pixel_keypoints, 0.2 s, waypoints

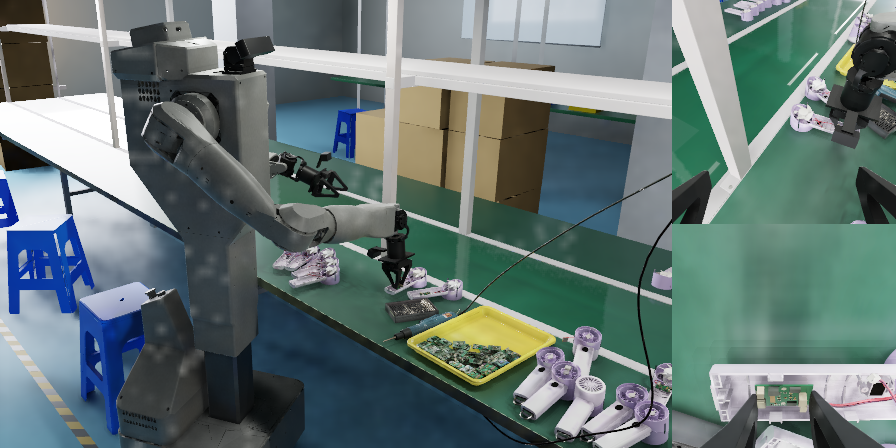R 194 185 1943, 8 96 26, 69 -24 69, 31. L 14 -110 2077, 88 44 -19, -34 30 -89, 89. Camera 879, 0 -94 -34

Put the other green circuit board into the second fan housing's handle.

R562532498559590500567583497 L473428500
